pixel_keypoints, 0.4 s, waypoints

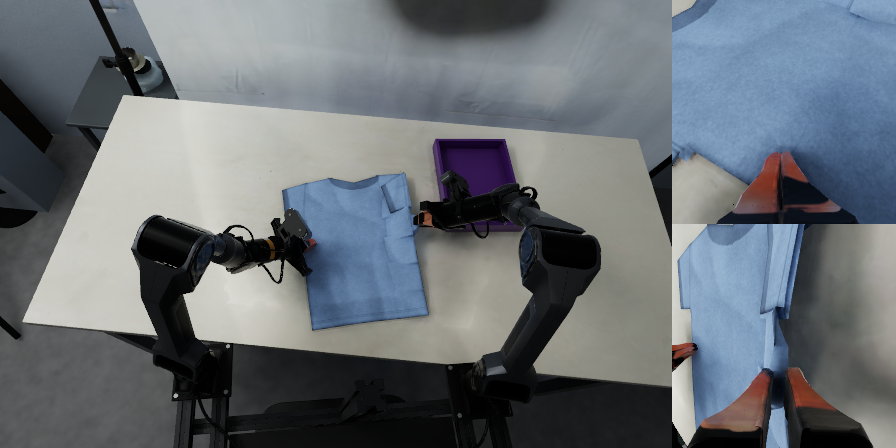R 207 -8 1005, -68 17 71, 72 29 63, 11. L -65 51 1027, 61 -3 79, 52 76 -38, 0. Camera 952, 2 -46 -89

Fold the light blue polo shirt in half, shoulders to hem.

R630489514582499508586502503 L440536501476537504472527503
